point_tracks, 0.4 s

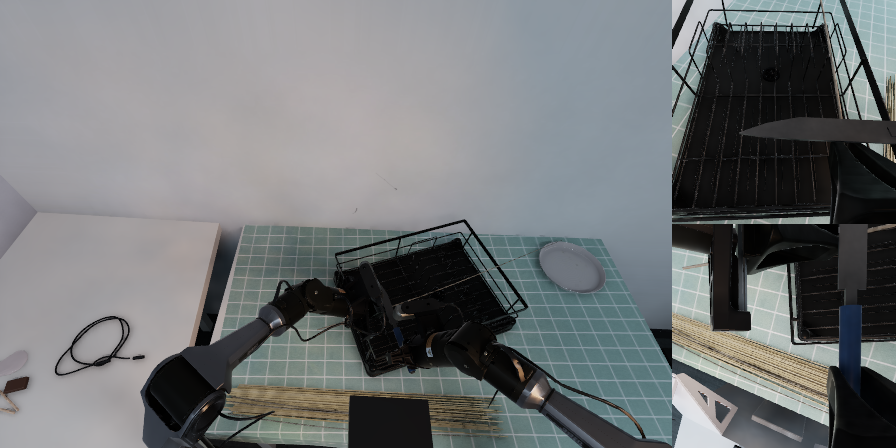R 147 268 723, -28 38 88, 95 -5 32, 15. L 100 197 797, 73 27 63, 27 73 -62, 3. Camera 925, 0 -63 -77
0: (437.6, 349.3, 0.617)
1: (399.1, 354.0, 0.717)
2: (413.8, 351.2, 0.728)
10: (342.5, 303.4, 0.721)
11: (381.5, 314.4, 0.790)
12: (378.1, 305.7, 0.804)

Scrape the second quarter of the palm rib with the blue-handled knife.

0: (447.8, 339.4, 0.631)
1: (411.9, 346.2, 0.732)
2: (420.1, 344.5, 0.739)
10: (343.3, 304.1, 0.719)
11: (382.2, 314.2, 0.789)
12: (379.1, 306.4, 0.802)
